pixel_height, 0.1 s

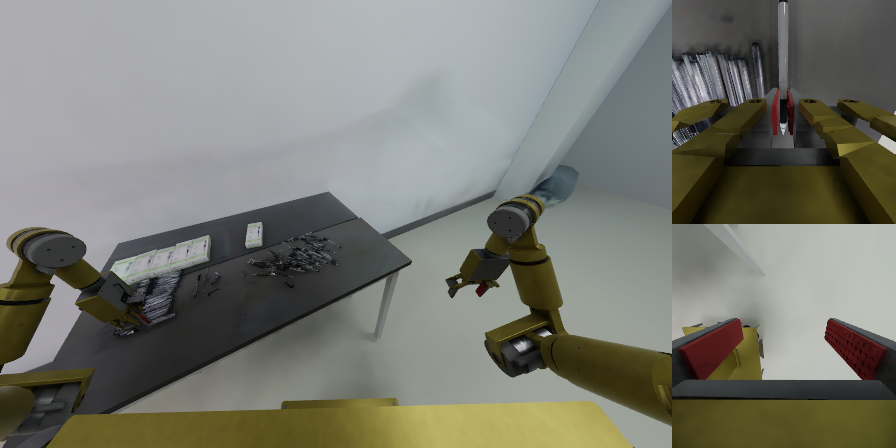R 420 582 363, 1 100 1, 100 -1 2, 83. L -616 596 282, 1 100 -1, 48 -1 -88, 8. Base. Camera 637, -1 60 80, 100 2 0

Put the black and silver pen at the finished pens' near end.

R464295055 L140326041500500501499
